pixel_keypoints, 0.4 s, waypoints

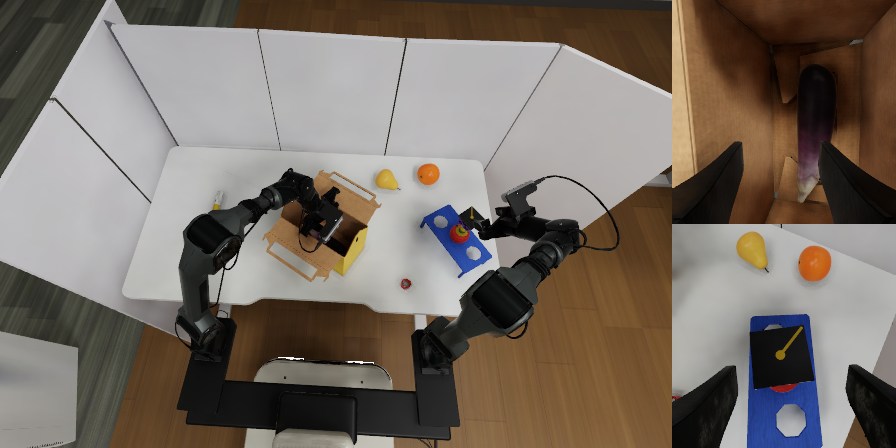R 408 -18 937, -31 -19 93, 89 -41 21, 75. L -20 -6 1045, 33 41 85, -59 80 -15, 51. Camera 1067, 1 -46 -89

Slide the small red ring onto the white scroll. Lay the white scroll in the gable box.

R677524479627511481660509487 L473452436481499442497465444
